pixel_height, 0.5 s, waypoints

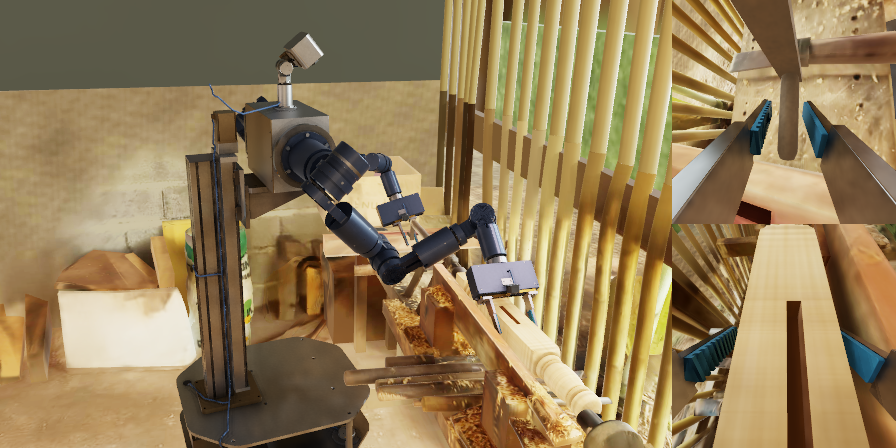R 428 743 1320, 16 68 -72, -97 0 -22, 88. L 272 836 2111, 32 82 -48, -95 26 -19, 30. Base. Head -5 51. Camera 914, 0 34 94, 100 0 0

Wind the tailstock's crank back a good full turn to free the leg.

R515328170500501500439 L411241080500501499499 B500500500 E500499
